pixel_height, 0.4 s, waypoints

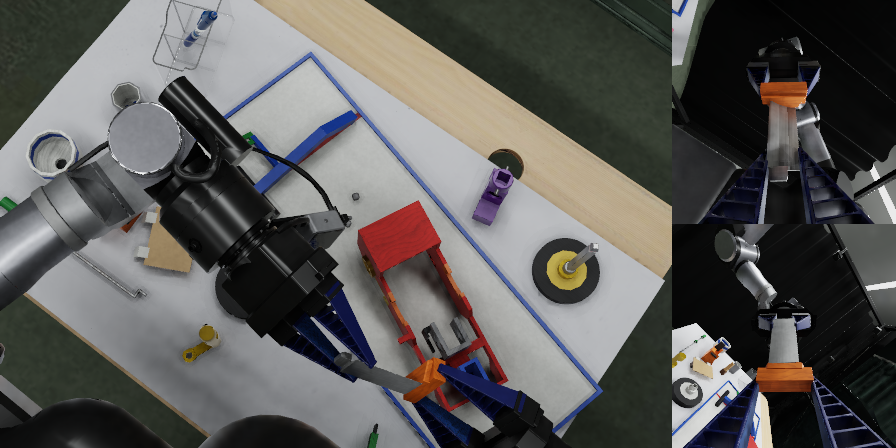R 91 929 70, -80 -26 55, 49 -80 34, 52. L 21 894 88, 72 16 -68, 50 -79 34, 30. Camera 1197, 0 97 24, 100 0 0

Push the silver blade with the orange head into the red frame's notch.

R430386267500500500459 L359364303500500500516
